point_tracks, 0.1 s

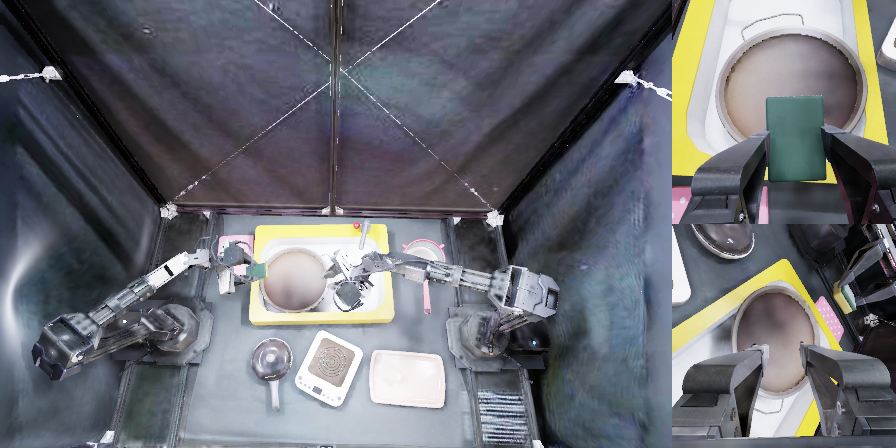R -26 163 1089, -76 33 56, -56 -77 -31, 26. L -236 141 1132, 75 18 64, 12 91 -40, 34. Camera 1241, 2 -44 -90
0: (360.6, 270.6, 1.022)
1: (331.3, 287.4, 1.096)
2: (322.1, 275.6, 1.081)
10: (217.4, 267.2, 1.056)
11: (256.2, 280.7, 1.122)
12: (255.6, 263.1, 1.143)

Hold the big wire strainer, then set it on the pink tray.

0: (350.9, 259.5, 1.042)
1: (333.9, 278.5, 1.134)
2: (320.8, 273.2, 1.116)
10: (227.8, 272.9, 1.054)
11: (266.1, 276.9, 1.129)
12: (265.0, 270.6, 1.137)
